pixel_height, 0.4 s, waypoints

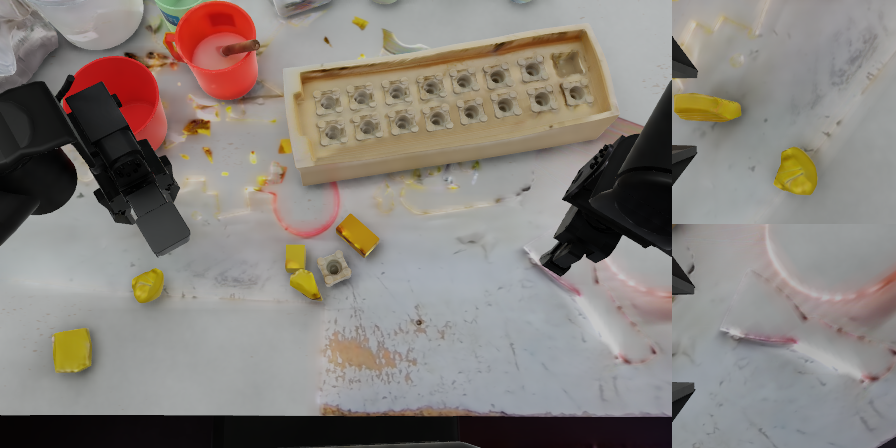R 287 723 174, 1 100 -1, -55 0 -83, 65. L -269 779 240, -11 99 -7, -83 -13 -55, 51. Camera 857, -1 97 26, 100 1 0

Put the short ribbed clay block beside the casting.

R564240134500500500501 L152206063500500500499
